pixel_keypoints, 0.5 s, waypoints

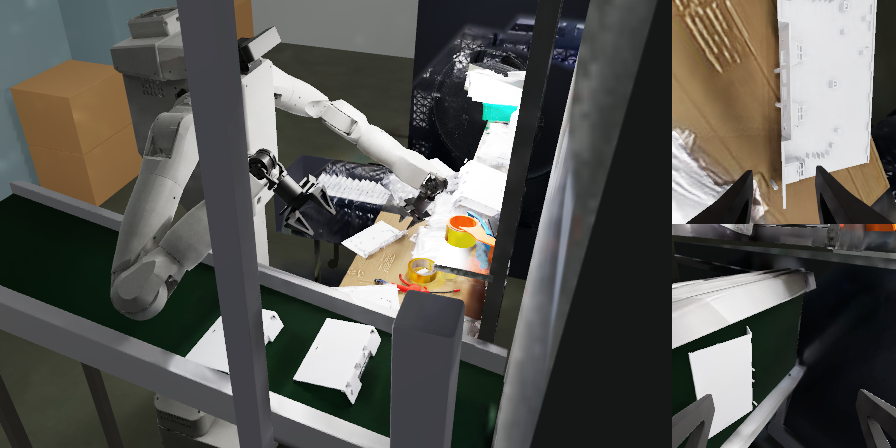R -41 -7 1590, 72 69 12, 63 -55 -55, 89. L 262 -1 2335, -46 67 58, -61 -72 34, 38. Camera 1418, 0 -83 -56

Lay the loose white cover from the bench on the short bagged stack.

R451448500473512499497479501 L585474517564500515572513517
